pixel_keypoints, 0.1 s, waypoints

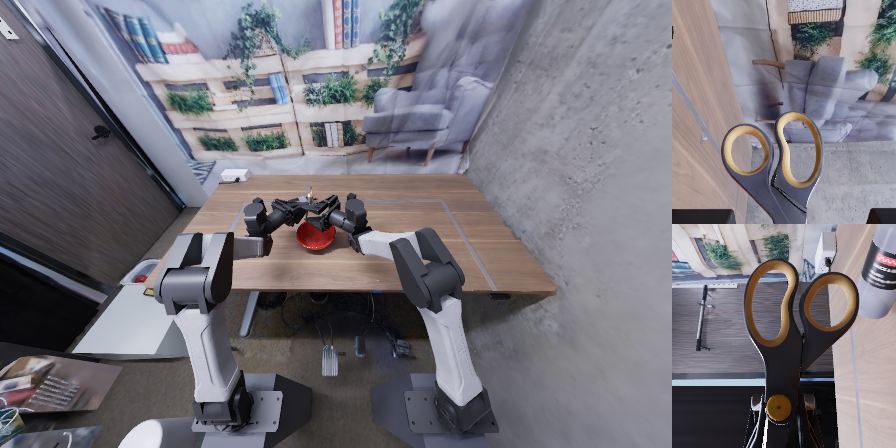R -106 -36 673, -82 -40 41, 3 69 72, 55. L -108 -64 700, 59 -59 55, -2 -69 -73, 20. Camera 642, -2 -68 -73

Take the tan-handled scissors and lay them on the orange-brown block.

R498506499470480523471489474 L447503500471471511472477490
